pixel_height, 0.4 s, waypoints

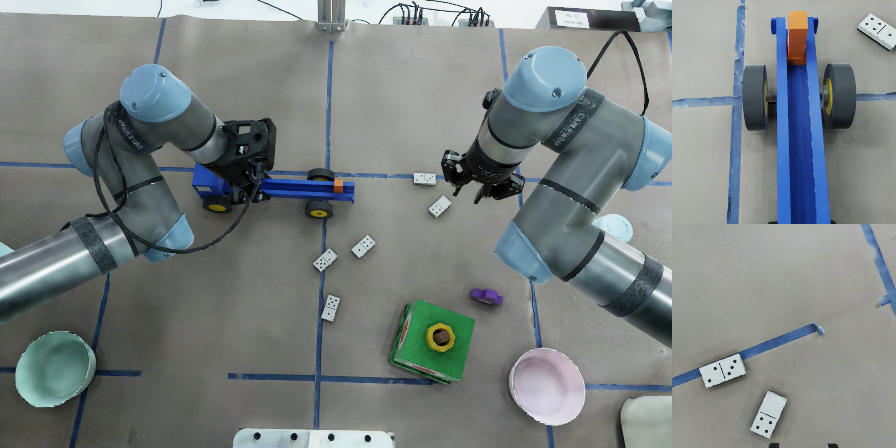R 245 710 323, 0 100 -1, 92 0 -39, 35. L -130 765 357, 35 94 0, -4 1 -100, 33. Camera 807, 1 94 35, 100 -1 0

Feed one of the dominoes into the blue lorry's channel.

R454197079501541500499 L264188042500500500467
